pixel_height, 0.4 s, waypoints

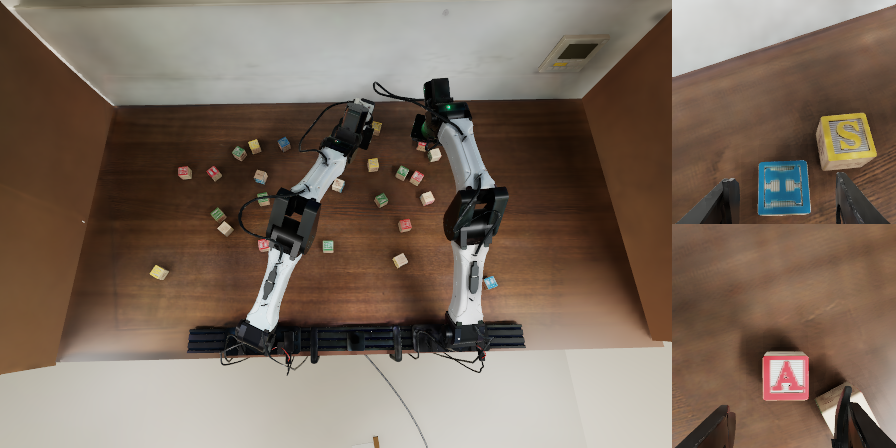R 275 849 544, 10 92 38, 97 -1 -25, 47. L 77 865 587, 26 63 74, 94 1 -34, 43. Camera 933, 0 95 30, 100 0 0

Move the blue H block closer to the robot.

R427136084500500500499 L361132034499501501499
